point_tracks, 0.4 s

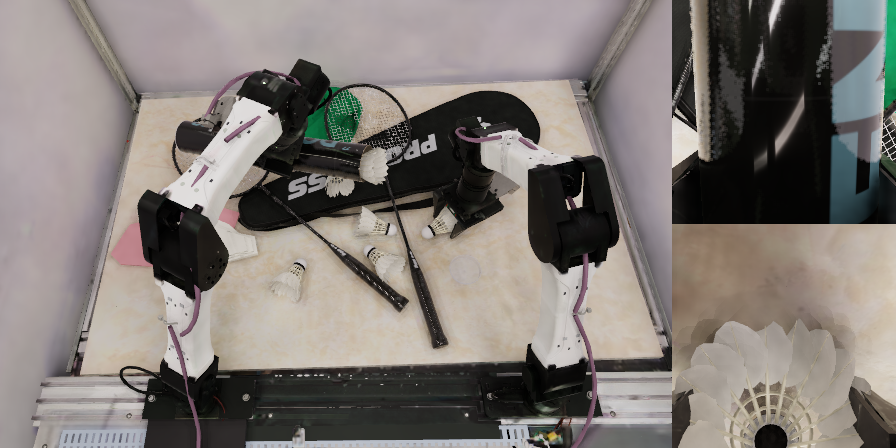R 242 -3 1058, 2 51 86, 48 75 -45, 54. L -104 -137 944, -35 6 94, 25 -96 15, 63. Camera 953, -4 -48 -88
0: (459.4, 191.1, 0.955)
1: (438.7, 210.0, 1.075)
2: (458.9, 235.7, 1.042)
10: (299.1, 138.6, 0.831)
11: (287.5, 132.4, 0.950)
12: (276.0, 172.9, 0.937)

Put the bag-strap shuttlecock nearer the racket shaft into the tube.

0: (463.3, 181.2, 0.901)
1: (441.2, 197.6, 1.023)
2: (459.7, 224.3, 0.996)
10: (299.1, 138.7, 0.831)
11: (284.8, 142.3, 0.947)
12: (278.9, 163.0, 0.940)
